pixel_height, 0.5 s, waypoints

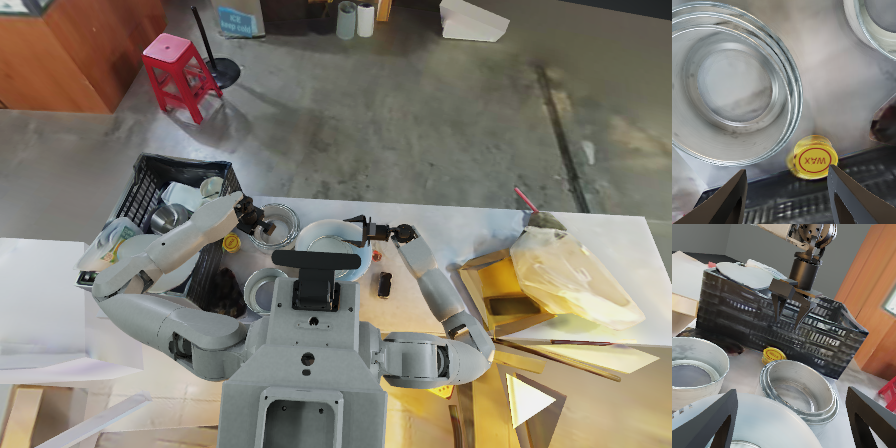R 43 1153 596, -100 2 7, 6 -35 93, 68. L -303 1236 648, 3 100 6, -48 7 -87, 49. Camera 1467, 1 88 48, 100 -1 0

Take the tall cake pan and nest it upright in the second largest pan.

R345231314500500500502 L253227235500499501501
